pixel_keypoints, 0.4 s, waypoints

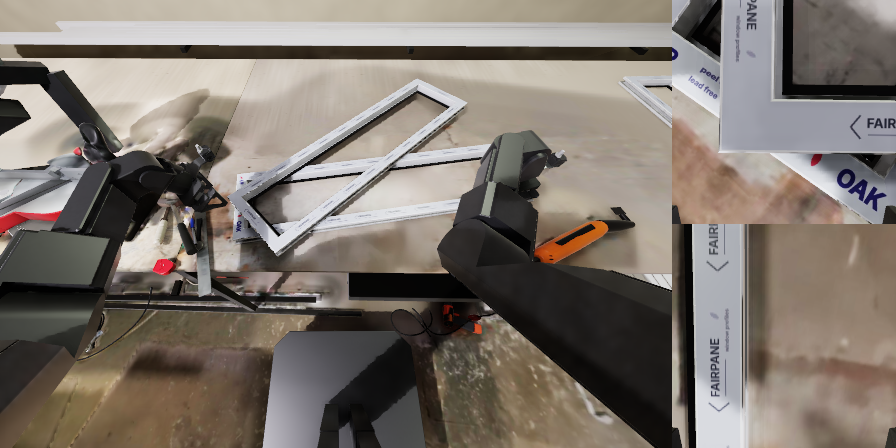R 465 -86 623, 34 42 84, 17 85 -49, 79. L -331 -81 614, 33 16 93, 69 62 -36, 79. Base. Camera 626, 0 -50 -87

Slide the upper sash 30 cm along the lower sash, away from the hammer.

R681413500656432503677478497 L336433500390473497370440502 B519493499
